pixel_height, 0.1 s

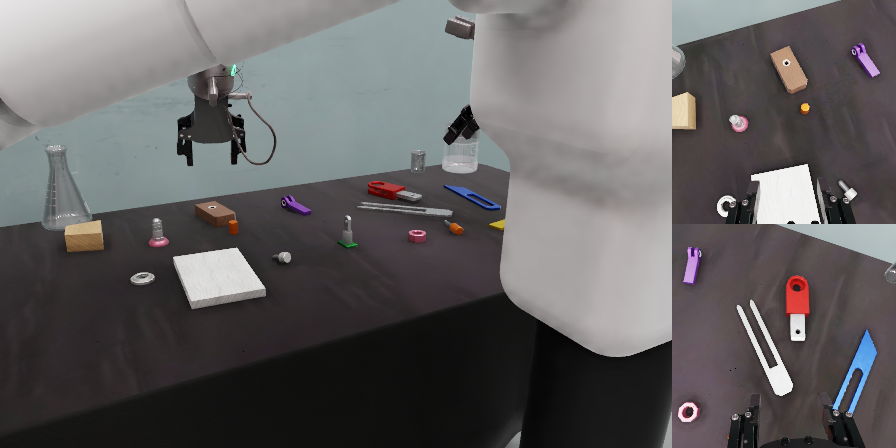R 225 207 1060, -45 80 40, 66 -1 75, 56. L -180 199 842, -16 80 58, 97 2 24, 56. Camera 366, 0 34 94, 100 0 0

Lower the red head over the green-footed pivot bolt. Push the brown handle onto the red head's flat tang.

R450142143501499502499 L216165152502496500499
